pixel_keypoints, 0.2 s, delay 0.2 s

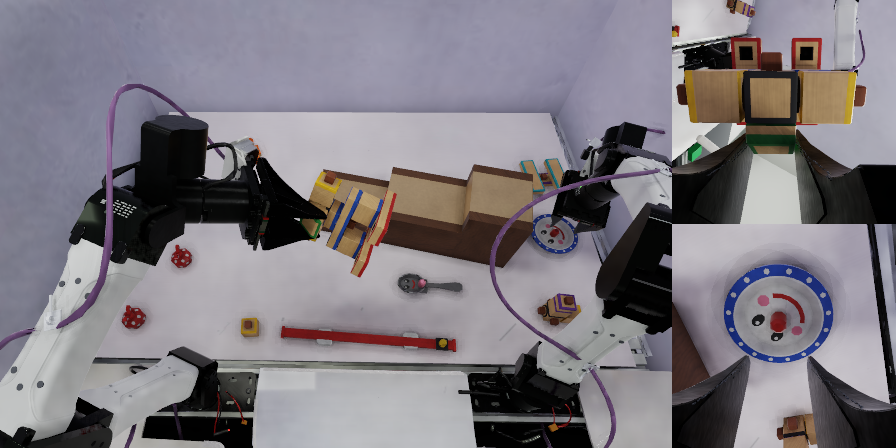R 501 -2 871, 15 24 96, 92 32 -22, 45. L -33 -4 549, 89 0 46, 32 -72 -61, 31. Camera 836, -2 -51 -86

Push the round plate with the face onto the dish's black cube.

R753478501710494502744510500 L388495500479488518474504484
